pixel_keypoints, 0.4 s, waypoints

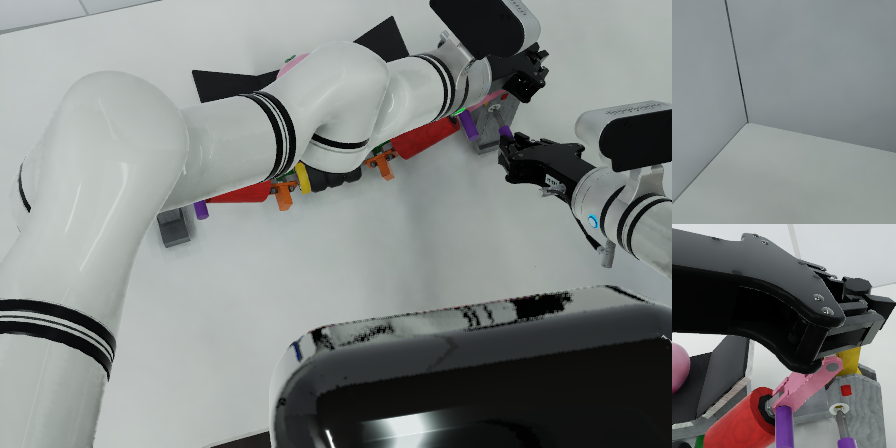R 192 -85 904, -39 -42 82, 92 -18 35, 11. L 196 -174 855, 60 -30 74, 62 76 -19, 15. Camera 922, 0 -37 -93

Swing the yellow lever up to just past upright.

R744433504666372506682369502 L635274500701259501683230499
